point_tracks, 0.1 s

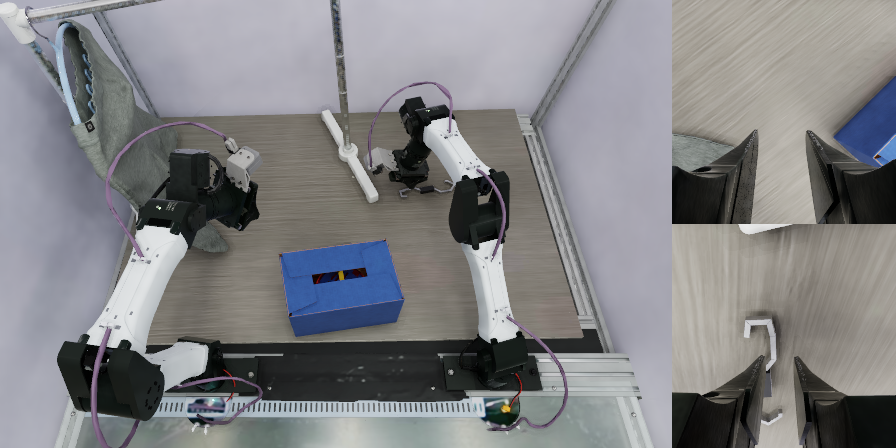R 197 -116 1118, -24 46 85, -18 -89 43, 22. L -184 -34 881, 45 -21 87, 82 49 -31, 36. Camera 950, -2 -51 -86
0: (428.1, 154.0, 1.015)
1: (411.0, 187.7, 1.109)
2: (406.9, 174.4, 1.127)
10: (208.8, 219.5, 0.777)
11: (259.3, 214.5, 0.872)
12: (239.6, 201.9, 0.890)

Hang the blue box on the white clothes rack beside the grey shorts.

0: (429.1, 154.6, 1.016)
1: (411.6, 187.5, 1.111)
2: (407.2, 174.0, 1.128)
10: (208.8, 219.5, 0.777)
11: (259.4, 214.5, 0.872)
12: (239.6, 202.0, 0.889)
